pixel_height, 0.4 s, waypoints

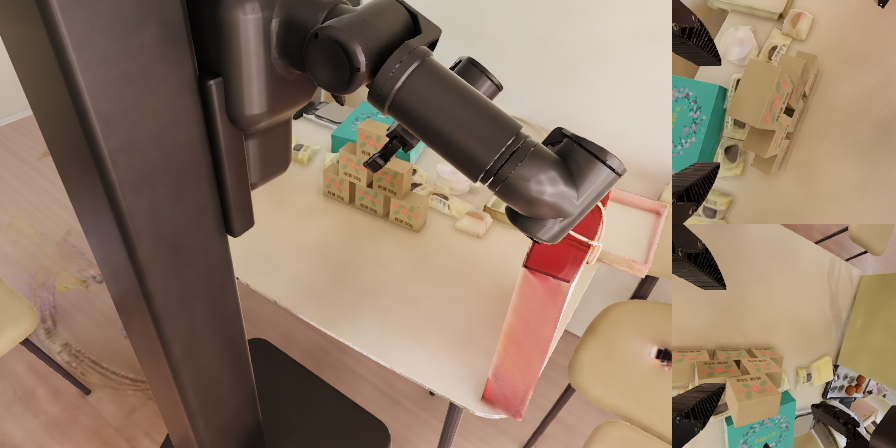R 90 602 956, -39 75 54, 52 -30 80, 99. L 72 606 1170, 17 98 12, -96 14 23, 101. Camera 905, 0 65 76, 100 0 0

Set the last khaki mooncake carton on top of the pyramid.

R378151302500500500499 L362101301494486497499
